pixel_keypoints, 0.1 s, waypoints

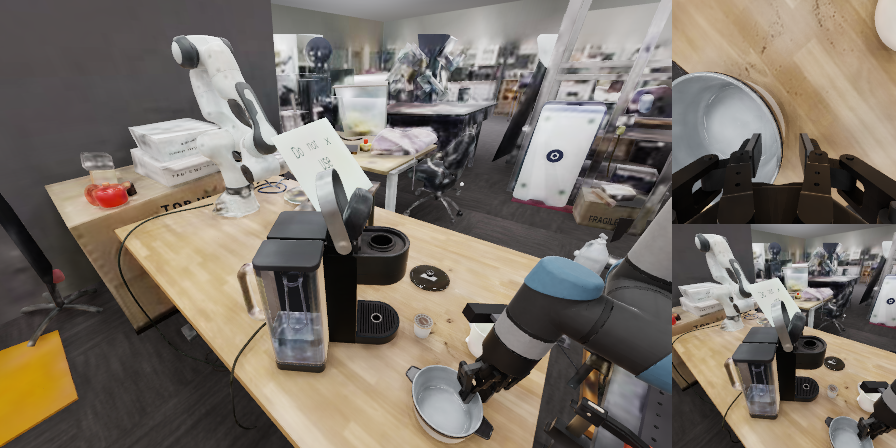R 267 323 507, -20 87 46, 97 10 24, 33. Camera 594, -3 -86 -50

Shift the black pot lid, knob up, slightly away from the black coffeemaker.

R670691499625753498652751501
